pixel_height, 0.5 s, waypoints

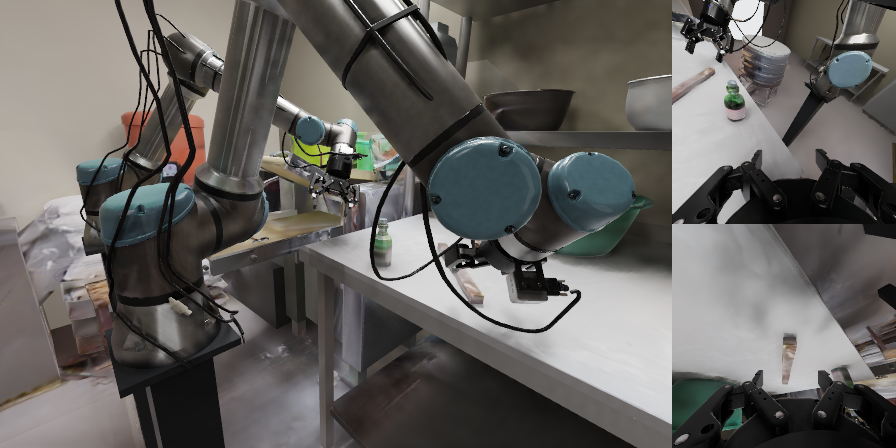R 272 252 542, 5 64 76, -100 -1 7, 87. L -16 214 839, -17 72 -67, -96 -27 -5, 85. Camera 378, 0 29 96, 100 0 0

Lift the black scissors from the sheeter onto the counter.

R477269126500501499500 L314219136521497508499
